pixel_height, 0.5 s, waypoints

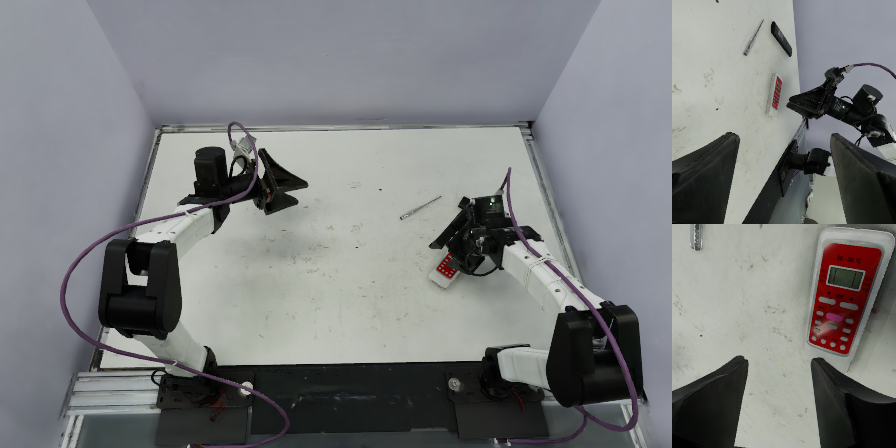R 241 870 455, -17 85 49, 71 45 -54, 51. L -101 756 553, 85 26 45, 34 -93 -10, 79. Camera 950, -1 85 52, 100 2 0

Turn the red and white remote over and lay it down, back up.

R451257067497511450525 L295191196500500500499
